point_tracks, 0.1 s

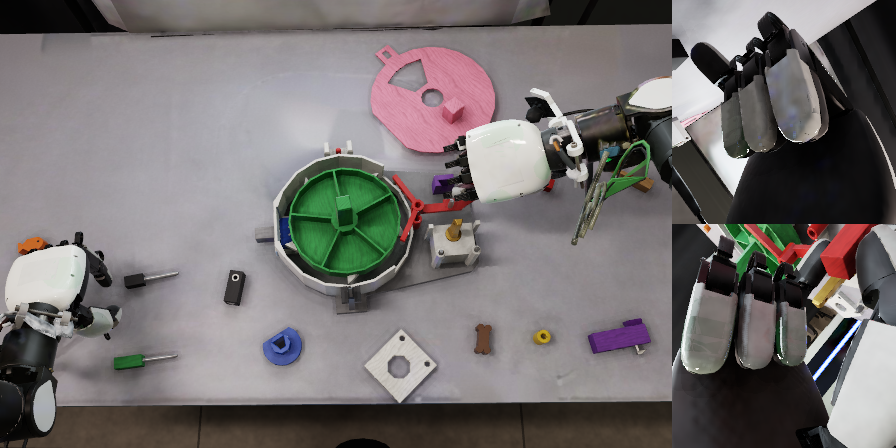R 198 -49 828, -9 49 87, 99 -2 12, 17, tips 33 90 71, 37 50 76, 25 72 2, 41 69 -11, 56 66 -23. L -319 100 852, 61 2 79, -32 -91 27, 27, tips 29 -100 73, 32 -51 80, 11 -76 7, 25 -76 -5, 41 -76 -18. Camera 856, -3 -33 -94
0: (510.7, 133.5, 0.724)
1: (467.6, 188.0, 0.826)
2: (493.7, 187.7, 0.830)
3: (0.033, 0.090, 0.071)
4: (0.037, 0.050, 0.076)
5: (0.025, 0.072, 0.002)
6: (0.041, 0.069, -0.011)
7: (0.056, 0.066, -0.023)
10: (21.8, 302.5, 0.758)
11: (105.5, 279.5, 0.859)
12: (112.8, 311.2, 0.846)
13: (0.029, -0.100, 0.073)
14: (0.032, -0.051, 0.080)
15: (0.011, -0.076, 0.007)
16: (0.025, -0.076, -0.005)
17: (0.041, -0.076, -0.018)

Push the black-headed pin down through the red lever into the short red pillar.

0: (509.9, 137.9, 0.733)
1: (473.7, 191.5, 0.836)
2: (487.7, 191.3, 0.838)
10: (32.1, 290.1, 0.767)
11: (113.8, 267.5, 0.869)
12: (121.3, 303.6, 0.854)
14: (0.031, -0.051, 0.079)
